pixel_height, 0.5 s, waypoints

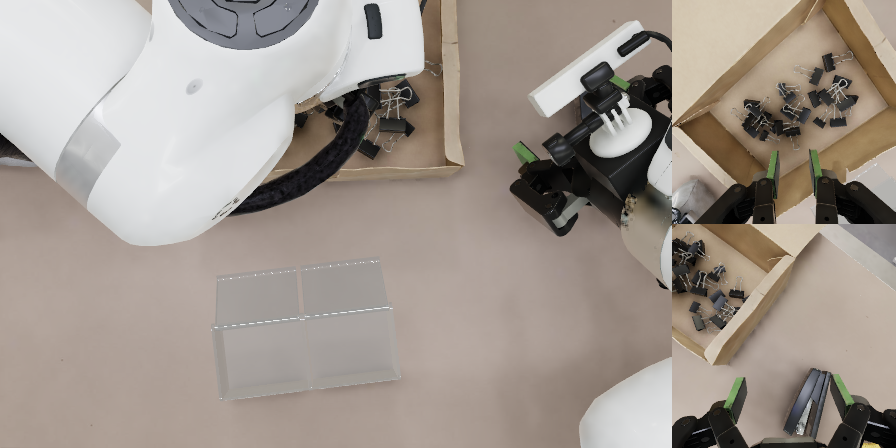R 199 686 109, -20 85 48, 77 -16 62, 82. L -21 688 137, 4 100 6, 83 0 -55, 34. Camera 805, 1 100 3, 100 -1 0

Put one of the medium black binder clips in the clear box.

L289120053497456502501
